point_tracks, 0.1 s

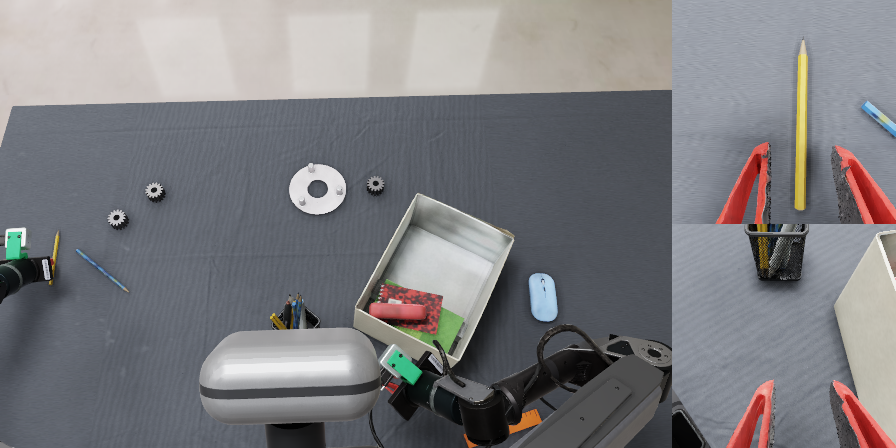R 101 272 1010, -50 -4 87, 62 -72 32, 30. L -648 86 1240, -4 -17 99, 100 -8 3, 30. Camera 1208, 0 -43 -90
0: (435.9, 396.4, 0.907)
1: (383.8, 387.3, 1.002)
2: (400.3, 364.8, 1.019)
10: (12.4, 277.3, 1.121)
11: (52.6, 262.3, 1.240)
12: (29.5, 264.1, 1.239)

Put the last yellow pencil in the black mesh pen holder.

0: (435.8, 396.3, 0.907)
1: (383.8, 387.3, 1.002)
2: (400.3, 364.8, 1.019)
10: (15.5, 279.3, 1.131)
11: (55.3, 264.2, 1.250)
12: (31.8, 266.0, 1.248)
